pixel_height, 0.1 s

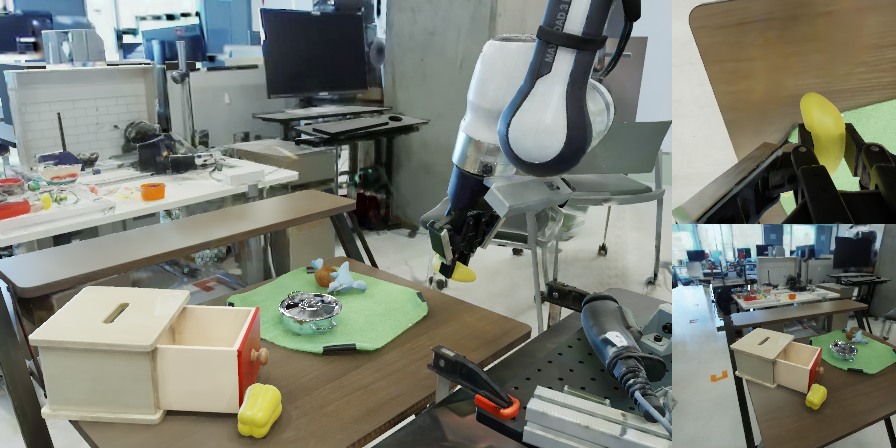R 180 338 845, -14 97 19, -81 0 -58, 27. Camera 448, 0 30 95, 100 0 0

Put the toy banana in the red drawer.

R454268107500499500473
